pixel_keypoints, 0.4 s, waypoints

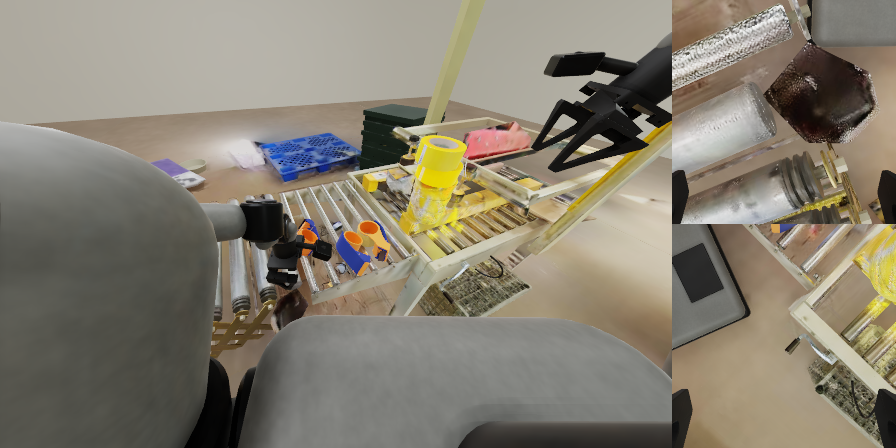R 367 -121 323, -34 58 75, 40 -63 67, 89. L -121 128 508, -2 74 67, -1 67 -74, 89. Base. Camera 544, 2 -72 -69

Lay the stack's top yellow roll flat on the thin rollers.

R824272501725414505702380496 L448525500451596506459549494 B519502506
